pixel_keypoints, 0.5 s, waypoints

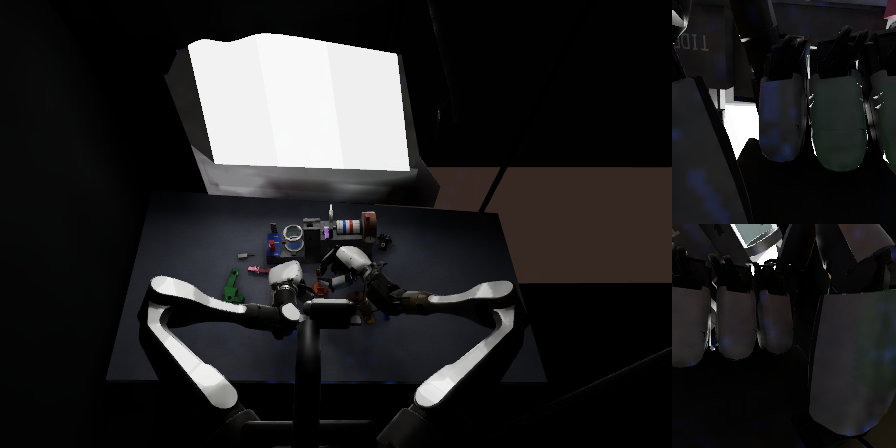R -42 152 1165, -97 25 7, 19 84 -50, 7, tips 30 89 67, 32 55 71, 19 75 5, 35 73 -7, 50 72 -24. L -89 196 1213, 69 7 72, -47 -72 51, 23, tips 38 -103 66, 38 -54 68, 19 -76 8, 34 -73 -5, 46 -74 -24. Camera 1137, 2 -57 -82

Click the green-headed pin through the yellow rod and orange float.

R527566503486577502487586506t501502500i500499500 L437593502465581505473602501t500501500i500500500m500500500
